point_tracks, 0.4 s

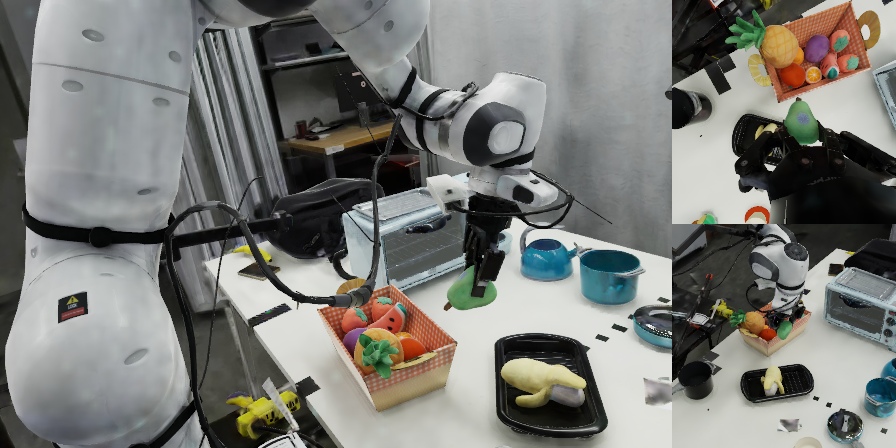R 238 104 801, -10 92 37, 1 -37 93, 51. Camera 589, -18 -93 -33
0: (488.7, 219.5, 0.757)
1: (478.9, 294.1, 0.768)
2: (468.1, 274.1, 0.834)

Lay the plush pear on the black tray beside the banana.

0: (591.1, 239.7, 0.729)
1: (546.9, 298.5, 0.776)
2: (546.6, 289.8, 0.802)
